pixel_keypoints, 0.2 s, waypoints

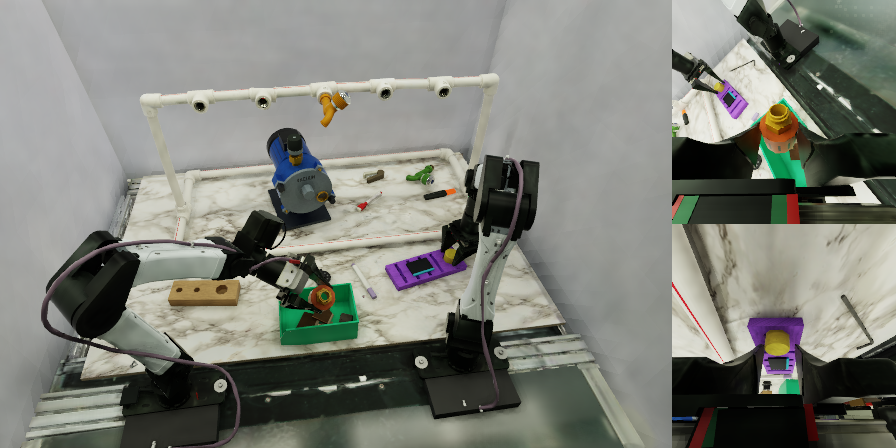R 312 79 1133, -1 73 69, 35 65 -68, 45. L -31 157 911, 89 45 6, -41 85 -34, 52. Camera 886, 0 -72 -70

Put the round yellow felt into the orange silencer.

R626495500614540487618548514 L435572500482619508488600493
